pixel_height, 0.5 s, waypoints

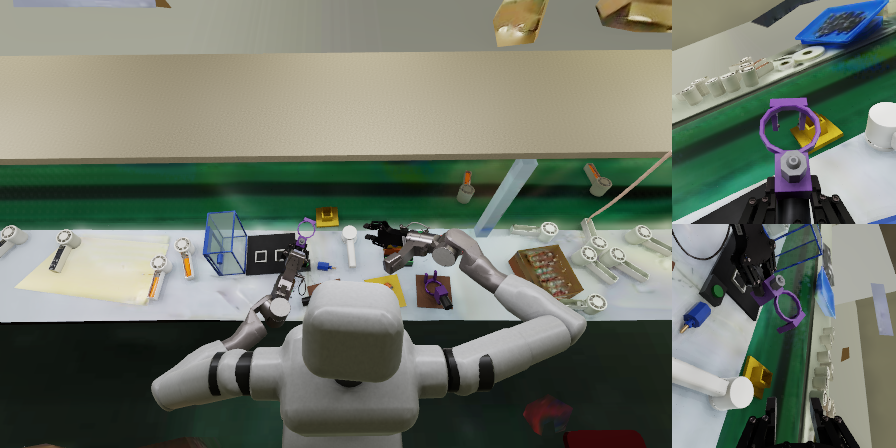R 101 1029 597, -82 38 43, -16 -87 46, 32. L -124 1122 597, 23 21 95, 92 26 -28, 30. Camera 1234, 0 85 52, 100 0 0

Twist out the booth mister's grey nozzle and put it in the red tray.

R355241199474491531501 L314242141525531519470
